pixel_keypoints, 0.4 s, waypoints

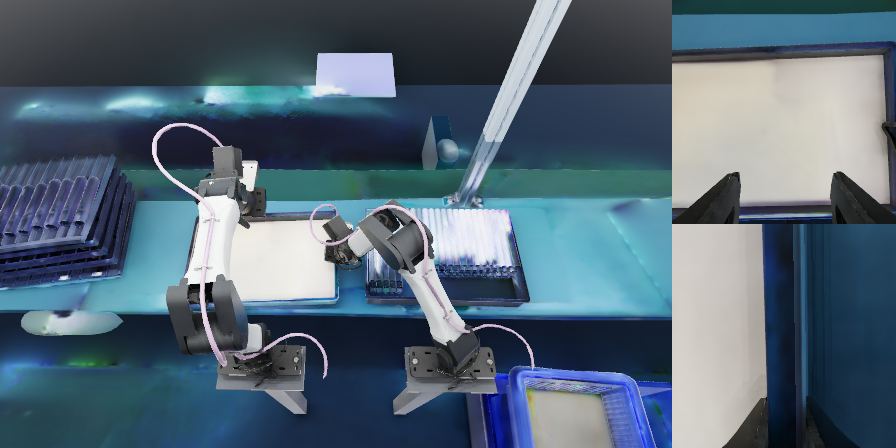R -3 98 1222, -25 16 95, 96 14 23, 13. L -210 -47 949, 3 3 100, 100 0 -3, 41. Camera 1155, -2 -51 -86

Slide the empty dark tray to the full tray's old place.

R511543503500546506507546503 L403465500429472500402472500
